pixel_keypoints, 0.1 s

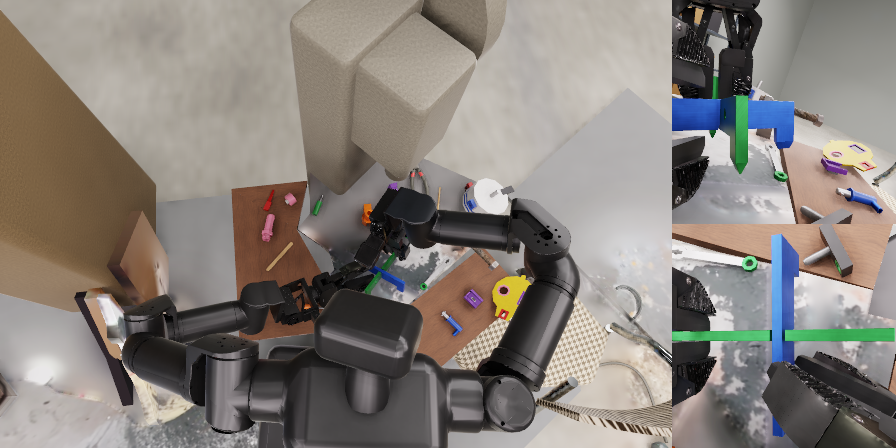R 164 79 1267, 19 46 87, -82 -42 40, 8. L 95 128 1239, 91 -33 25, 3 65 76, 43. Camera 1302, 1 -32 -95

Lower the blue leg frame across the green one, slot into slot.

R555514500562545501555540499 L493596498532582501533560496
